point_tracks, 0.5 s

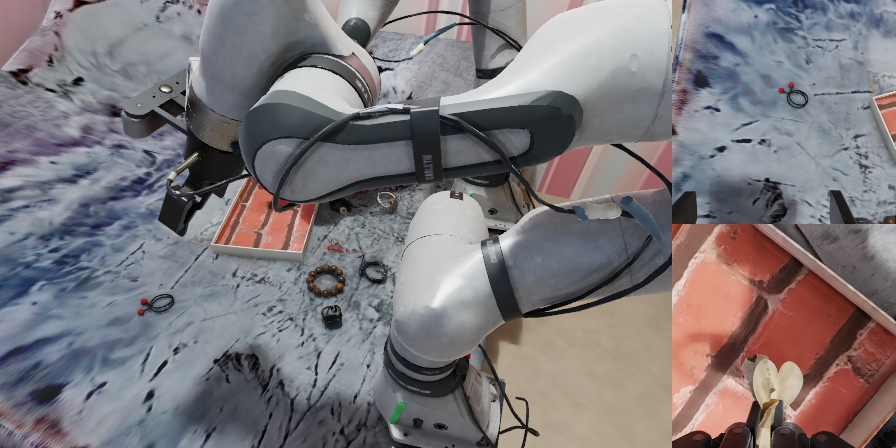R -137 -109 1179, -1 75 66, 88 -31 36, 11. L -199 -16 597, -42 54 73, 40 -61 68, 89. Camera 767, 0 -76 -66
0: (284.9, 148.9, 1.100)
1: (283.0, 187.1, 1.174)
2: (293.0, 184.2, 1.185)
10: (215.4, 157.8, 0.509)
11: (220.5, 191.7, 0.634)
12: (173.2, 236.4, 0.560)

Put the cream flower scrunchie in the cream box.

0: (278.2, 161.9, 1.115)
1: (278.5, 198.3, 1.190)
2: (285.0, 196.4, 1.197)
